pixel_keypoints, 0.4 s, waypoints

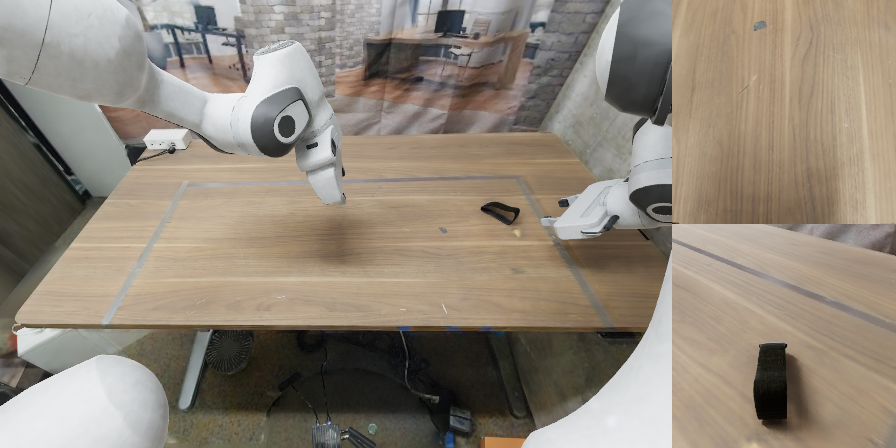R 513 -29 733, -48 4 88, 75 -49 44, 75. L 10 -83 664, 35 64 68, 0 73 -69, 76. Camera 621, -4 -69 -73

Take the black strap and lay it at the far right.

R784475504708497501729466505 L482371500505466496504419503
